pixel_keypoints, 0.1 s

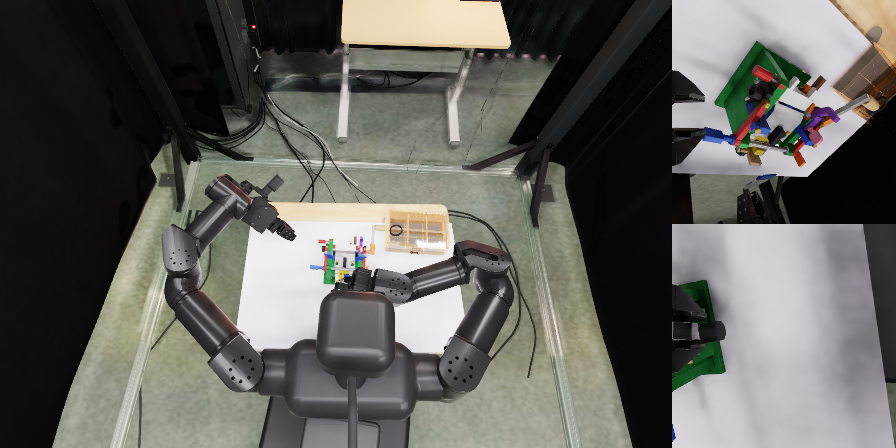R 35 225 1209, -17 26 95, -96 -26 -10, 12. L -153 36 1270, 72 57 39, 22 34 -91, 20. Camera 1337, 1 -46 -89

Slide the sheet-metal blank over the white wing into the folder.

R519585520510582520504580518 L427485500456518504455514496
